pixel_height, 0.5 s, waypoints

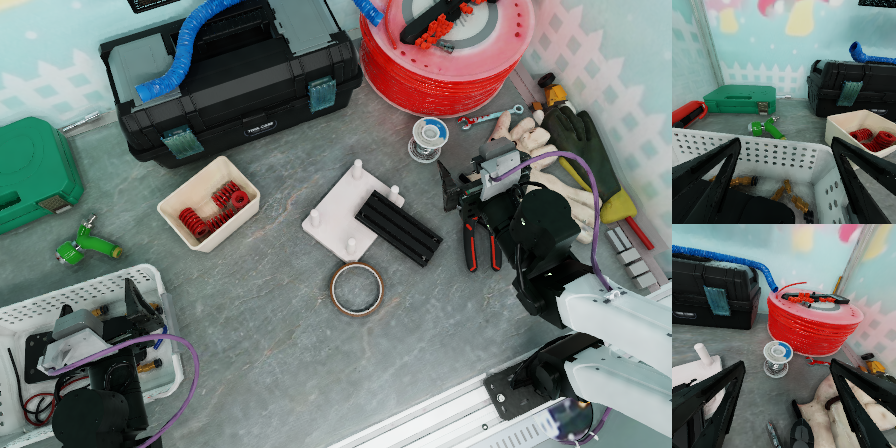R 213 616 322, -30 22 93, 93 -17 34, 90. L -342 631 98, -39 10 92, 92 -8 40, 93. Camera 753, 0 95 32, 100 0 0

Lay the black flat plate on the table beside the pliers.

R431187123451468473493
